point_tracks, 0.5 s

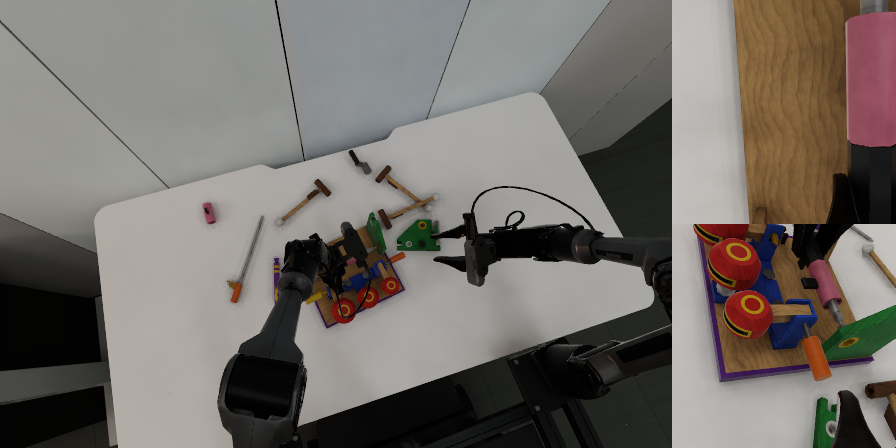R 224 52 791, -81 5 58, -14 -98 -11, 43. L -4 102 868, 22 20 95, 43 86 -28, 22. Camera 916, 0 -31 -95
0: (497.3, 247.1, 0.721)
1: (440.1, 261.7, 0.795)
2: (437.0, 233.4, 0.787)
10: (321.8, 261.2, 0.753)
11: (338.3, 274.2, 0.862)
12: (330.8, 258.7, 0.874)

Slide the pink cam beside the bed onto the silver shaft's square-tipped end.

0: (497.3, 247.2, 0.721)
1: (440.1, 261.9, 0.795)
2: (436.9, 233.5, 0.787)
10: (326.2, 258.9, 0.755)
11: (340.5, 268.0, 0.867)
12: (336.9, 260.6, 0.872)
